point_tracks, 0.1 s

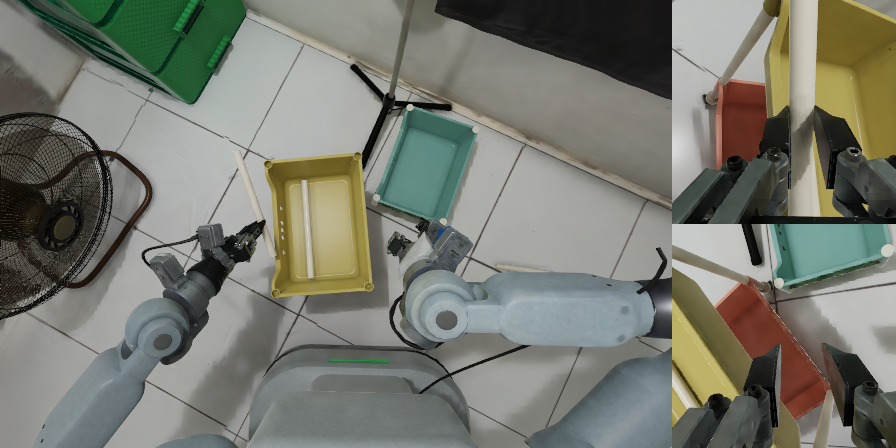R 139 30 792, -2 -27 96, 84 52 16, 28. L -166 -2 808, 42 -58 70, 84 -4 -54, 15. Camera 1231, -5 -11 -99
0: (413.1, 258.1, 0.677)
1: (391.8, 232.2, 0.789)
2: (410.1, 243.7, 0.796)
10: (225.2, 259.0, 0.724)
11: (265.6, 222.9, 0.798)
12: (253.9, 223.7, 0.817)

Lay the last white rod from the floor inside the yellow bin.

0: (425.0, 259.3, 0.696)
1: (404.0, 234.6, 0.809)
2: (421.1, 247.5, 0.815)
10: (231.6, 265.2, 0.732)
11: (269.0, 225.3, 0.799)
12: (263.2, 226.2, 0.812)
